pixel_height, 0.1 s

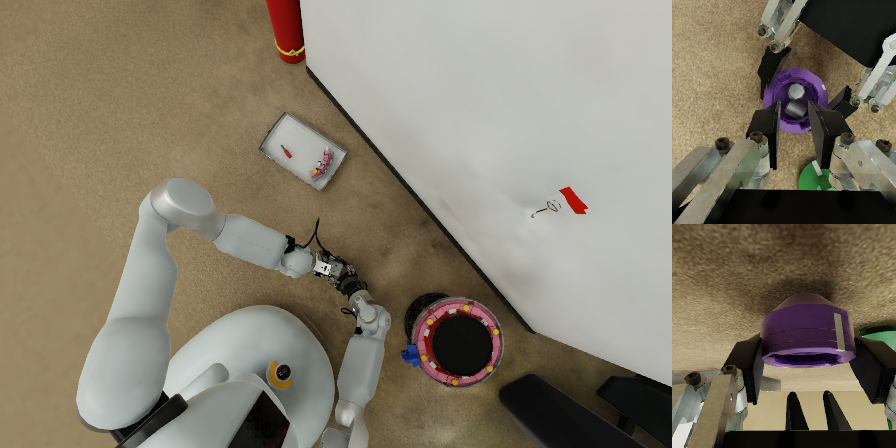R -7 1243 -75, -43 70 57, -80 0 -61, 58. L -9 1197 -77, 36 93 -12, -33 0 -95, 25. Camera 1267, 0 100 6, 100 0 0

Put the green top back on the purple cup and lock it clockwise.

R334264024500500500487 L330266074500494500507
